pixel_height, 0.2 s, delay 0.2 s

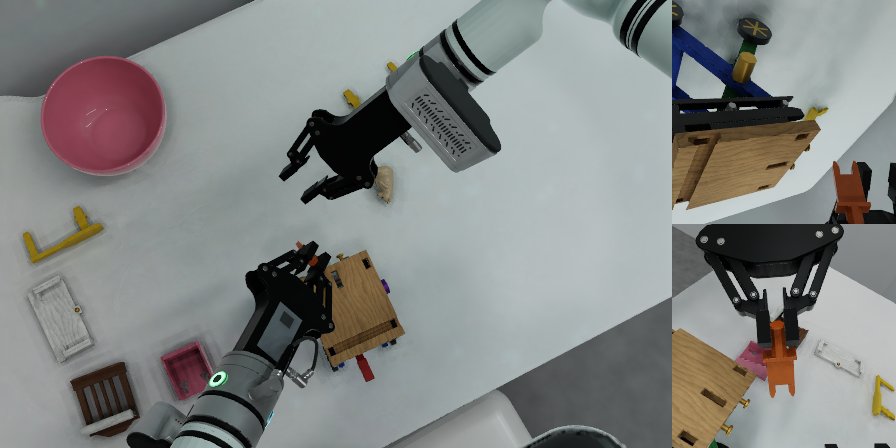R -34 776 233, -71 60 -37, -67 -40 63, 25. L -21 738 144, 34 51 79, -71 -42 57, 9. Camera 949, 0 97 23, 100 0 0

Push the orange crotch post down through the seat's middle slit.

R302180174500500500499 L332258227474521500491
